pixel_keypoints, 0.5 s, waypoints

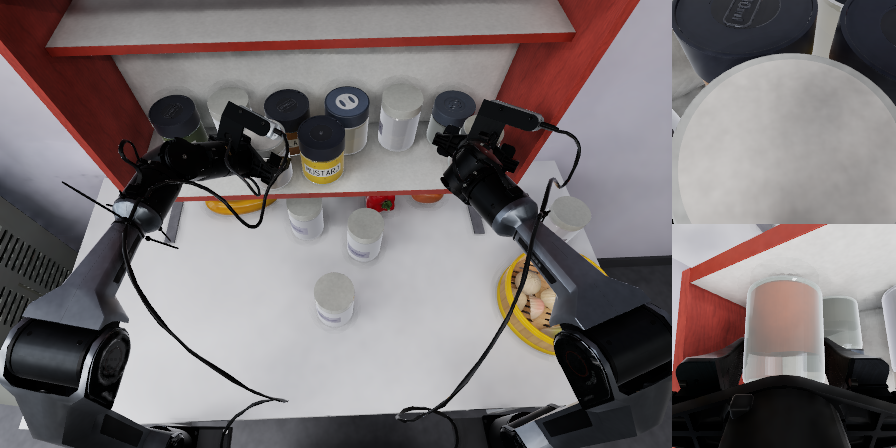R 264 -150 713, 35 -36 87, -90 -39 21, 71. L -128 -132 710, 45 -23 86, 82 49 -30, 79. Camera 803, -1 -51 -86

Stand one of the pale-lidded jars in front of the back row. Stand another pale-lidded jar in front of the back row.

R637406512654394514628379504 L387400506444401513419382496
